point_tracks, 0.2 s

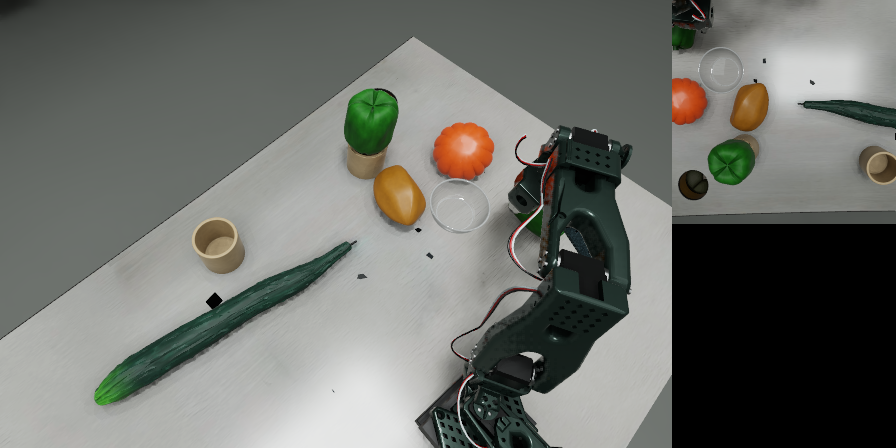R 238 -30 540, 5 28 96, -81 57 -13, 84. Camera 553, 2 -45 -89
0: (571.0, 159.0, 0.425)
1: (556.5, 176.5, 0.546)
2: (493.6, 223.5, 0.533)

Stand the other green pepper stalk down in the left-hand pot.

0: (579.9, 165.7, 0.427)
1: (564.4, 180.7, 0.548)
2: (501.9, 228.5, 0.536)
